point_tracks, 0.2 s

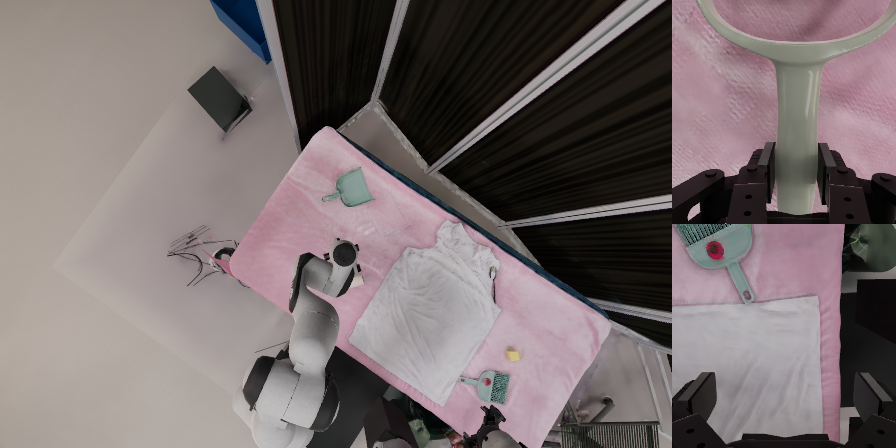R 422 599 1113, -1 11 99, -61 79 -9, 85. L 18 107 1404, -2 5 100, -96 28 -3, 25. Camera 1465, 0 -8 -100
0: (492.5, 441.1, 0.993)
1: (485.2, 407.6, 1.118)
2: (465.4, 436.7, 1.108)
10: (341.9, 252.9, 1.284)
11: (335.1, 253.7, 1.403)
12: (346.4, 250.3, 1.404)

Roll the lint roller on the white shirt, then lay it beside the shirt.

10: (338.9, 252.1, 1.298)
11: (336.1, 252.2, 1.418)
12: (341.1, 250.8, 1.418)
